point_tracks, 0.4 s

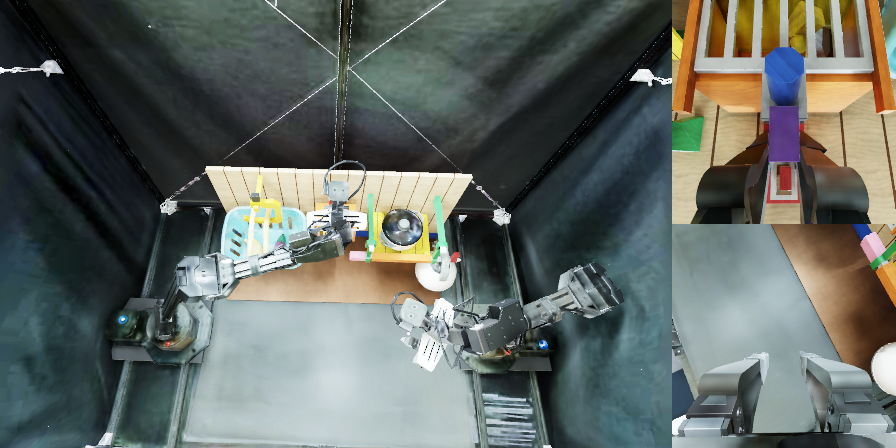R 171 257 910, -47 18 87, 45 -80 40, 29. L 0 -45 1067, 1 -45 89, -100 -3 -1, 10. Camera 1228, 2 -44 -90
0: (444.5, 336.9, 0.806)
1: (404.4, 342.4, 0.900)
2: (412.2, 323.5, 0.920)
10: (335.9, 227.6, 0.959)
11: (330.7, 207.7, 1.066)
12: (341.5, 208.0, 1.067)

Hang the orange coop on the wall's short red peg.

0: (444.4, 337.0, 0.806)
1: (404.3, 342.7, 0.900)
2: (412.3, 323.4, 0.920)
10: (335.5, 227.6, 0.960)
11: (331.9, 207.6, 1.067)
12: (339.1, 207.7, 1.067)
